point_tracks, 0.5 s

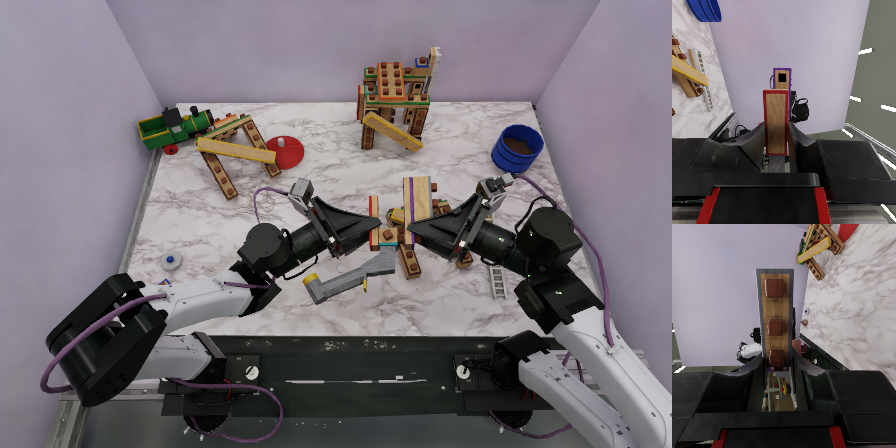R 140 8 648, -84 -44 33, 16 38 91, 31. L 64 1 671, 86 -51 9, -14 -40 -91, 31. Camera 848, 0 -48 -88
0: (485.2, 261.7, 0.608)
1: (418.1, 223.0, 0.625)
2: (417.1, 234.2, 0.671)
10: (313.9, 259.6, 0.660)
11: (371.1, 218.5, 0.647)
12: (372.8, 230.0, 0.694)

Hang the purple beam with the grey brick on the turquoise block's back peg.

0: (482.6, 263.7, 0.614)
1: (415.5, 229.9, 0.647)
2: (415.3, 234.4, 0.665)
10: (313.9, 259.3, 0.657)
11: (372.4, 222.1, 0.655)
12: (373.3, 226.5, 0.673)
